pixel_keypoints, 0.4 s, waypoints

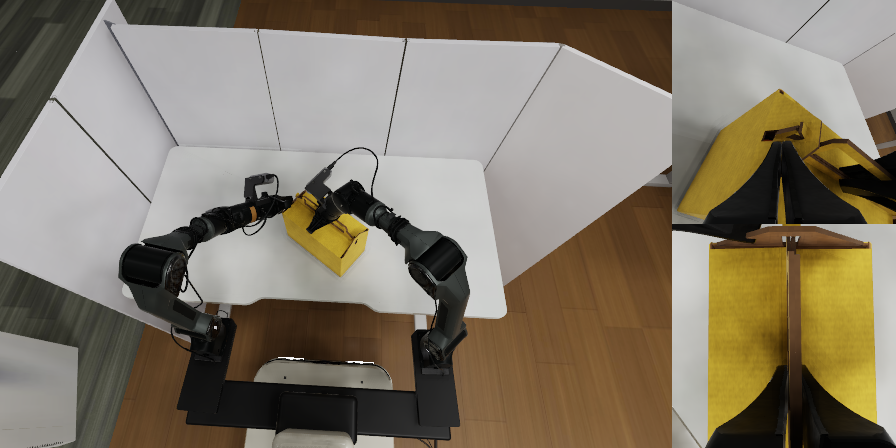R -41 -25 1011, -32 18 93, 64 -68 36, 6. L -139 -70 1018, 66 -27 70, 72 -1 -69, 0. Camera 1067, 1 -46 -89

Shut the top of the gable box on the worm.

R499474501484491502488485499 L422483496457468498453469498
